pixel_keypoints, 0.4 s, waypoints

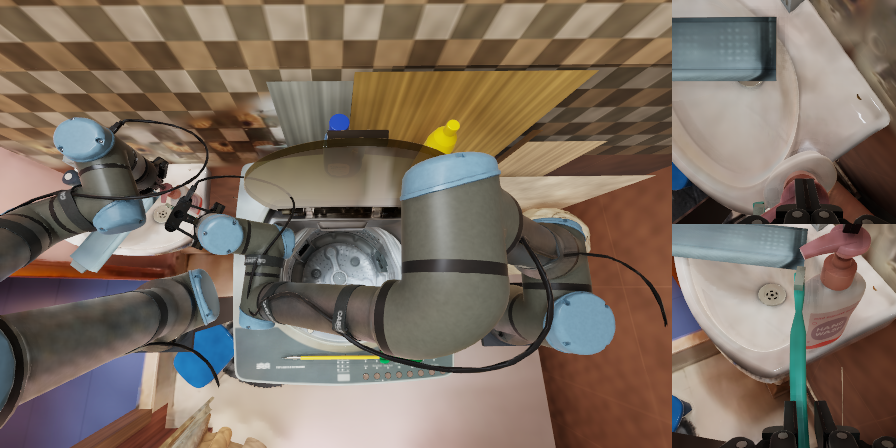R -375 -2 766, -53 -9 84, 42 -89 16, 15. L -493 -108 747, -23 9 97, 52 -83 20, 0. Camera 761, 1 -24 -97

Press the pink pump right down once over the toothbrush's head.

R376505500368504502372494498 L306426504329439503324448503
